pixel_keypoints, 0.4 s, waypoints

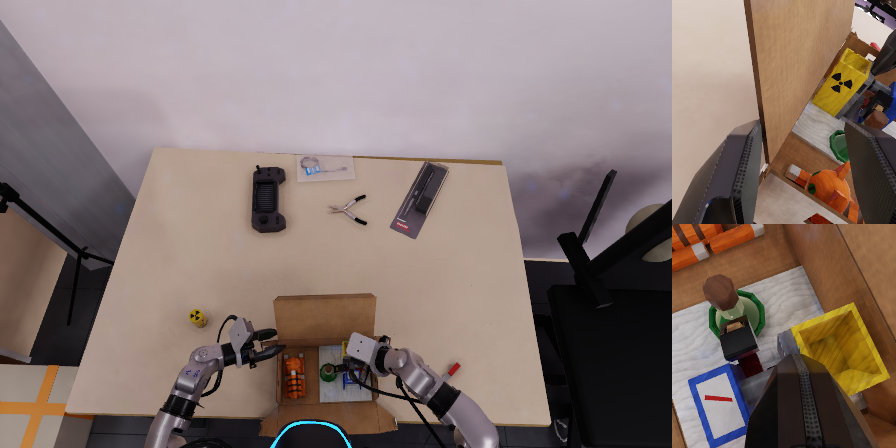R 40 314 987, -63 17 76, 34 -82 46, 0. L -135 271 979, 90 -16 41, 42 56 -71, 40. Camera 1098, 2 -48 -87

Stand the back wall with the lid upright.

R553706504516707505519694505 L393696495448688492442661487
